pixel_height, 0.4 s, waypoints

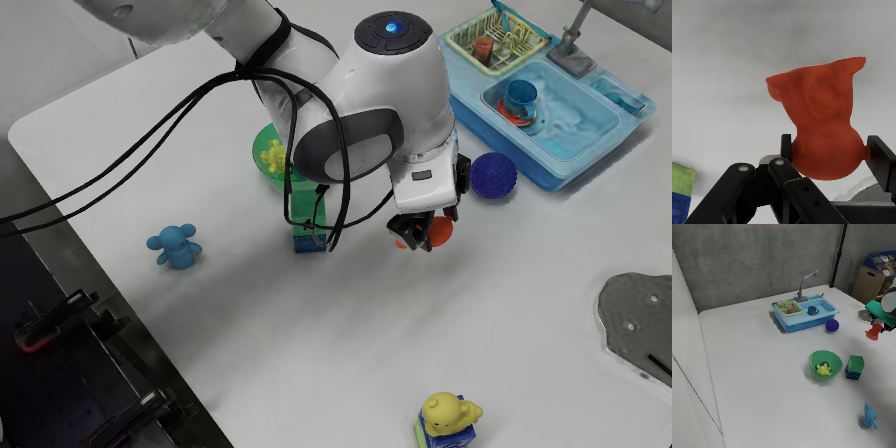R 142 653 416, 26 96 -1, 67 -18 72, 57. Camera 826, 0 84 55, 100 0 0

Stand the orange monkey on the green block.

R345176221462510451461
